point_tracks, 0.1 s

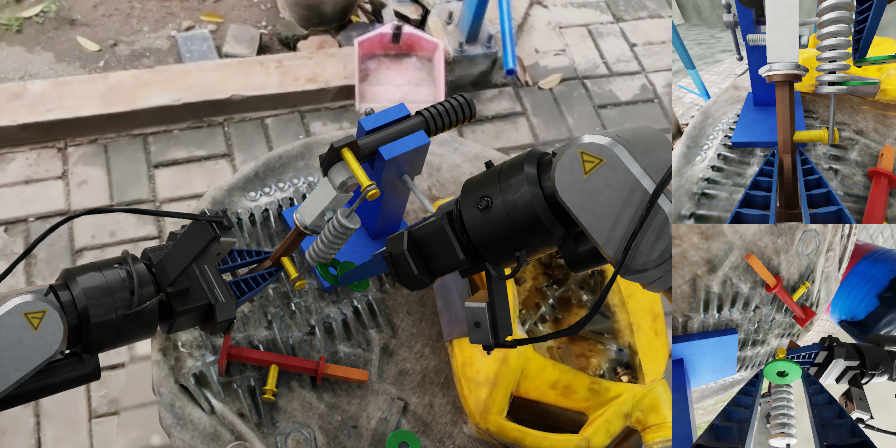R 24 47 786, -70 34 62, -56 27 -78, 37. L -75 46 864, 79 -21 57, 50 76 -42, 16. Camera 849, 7 -50 -87
0: (453.0, 230.8, 0.711)
1: (374.0, 261.9, 0.808)
2: (344.0, 279.5, 0.763)
10: (171.8, 292.6, 0.796)
11: (277.0, 277.9, 0.857)
12: (262.3, 252.9, 0.872)

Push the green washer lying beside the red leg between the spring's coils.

0: (453.7, 229.8, 0.712)
1: (371.8, 262.5, 0.804)
2: (347.8, 276.4, 0.769)
10: (172.9, 294.3, 0.797)
11: (274.8, 274.4, 0.861)
12: (266.7, 260.5, 0.869)
